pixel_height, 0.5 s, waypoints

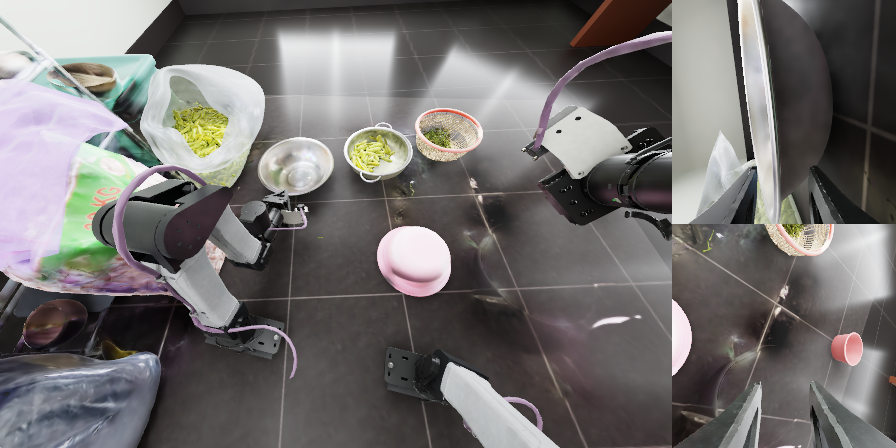R 346 253 201, 30 73 61, 72 -60 36, 29. L -182 531 370, 17 28 95, -5 96 -27, 30. Camera 604, -2 89 45, 100 3 0

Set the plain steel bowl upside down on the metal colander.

R558180351500500500501 L286196074501501500470
